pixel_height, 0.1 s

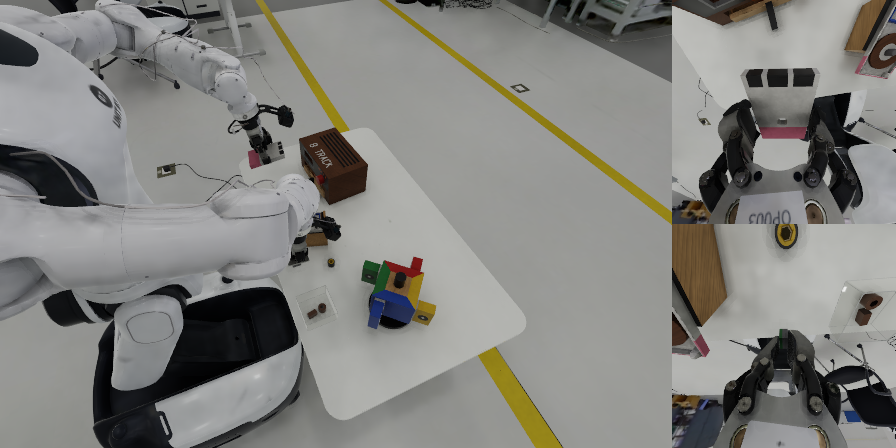R -111 796 496, -6 100 -5, 34 -3 -94, 11. L -222 664 811, 20 98 5, 24 0 -97, 73. Camera 865, 0 78 62, 100 0 0

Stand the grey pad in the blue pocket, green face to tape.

R299250096502531499494 L266153201500500500493
